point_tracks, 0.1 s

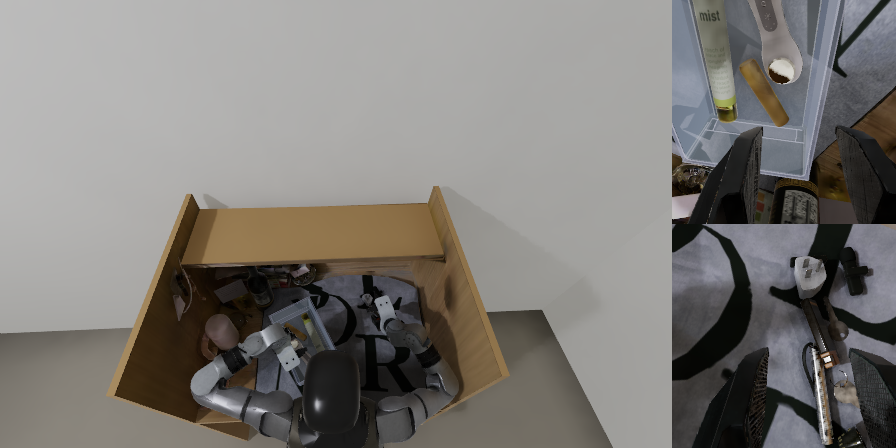R 148 313 1026, -20 -4 98, 94 -29 18, 40. L -161 383 947, 4 46 88, -85 47 -21, 38. Camera 1129, 0 -64 -77
0: (392.0, 327.6, 0.909)
1: (370.6, 317.2, 1.021)
2: (386.4, 311.3, 1.032)
10: (277.9, 339.0, 0.841)
11: (277.6, 348.7, 0.941)
12: (293.8, 338.5, 0.953)

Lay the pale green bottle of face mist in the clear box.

0: (392.0, 327.6, 0.908)
1: (370.6, 317.2, 1.020)
2: (386.3, 311.3, 1.031)
10: (275.7, 340.1, 0.837)
11: (274.2, 351.2, 0.934)
12: (290.6, 340.7, 0.949)
